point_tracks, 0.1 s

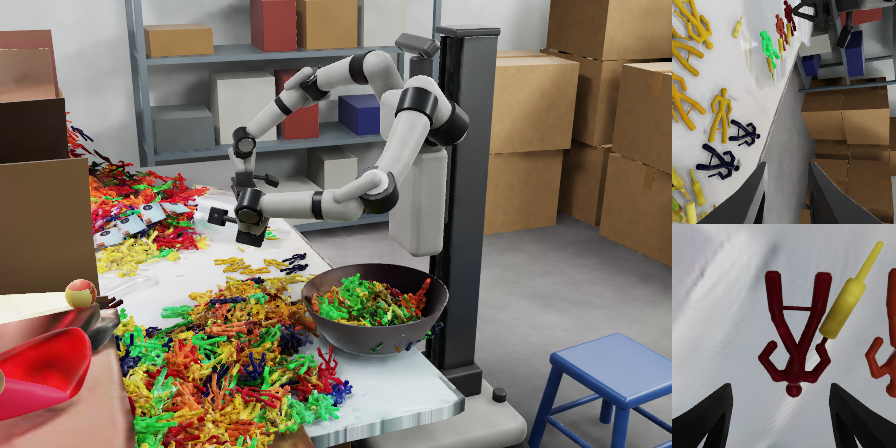R -292 -49 2395, -5 88 48, 29 47 -83, 53. L -205 3 1923, -3 1 100, 23 -97 1, 22. Camera 836, 0 -94 -34
0: (244.1, 174.2, 2.337)
1: (242.0, 203.2, 2.425)
2: (246.5, 213.8, 2.364)
10: (251.7, 224.8, 1.803)
11: (257.6, 216.9, 1.923)
12: (253.7, 233.1, 1.922)

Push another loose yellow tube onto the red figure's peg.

0: (245.6, 162.9, 2.309)
1: (243.7, 192.5, 2.398)
2: (248.2, 203.1, 2.336)
10: (252.7, 225.5, 1.805)
11: (258.7, 217.3, 1.925)
12: (254.7, 234.0, 1.924)
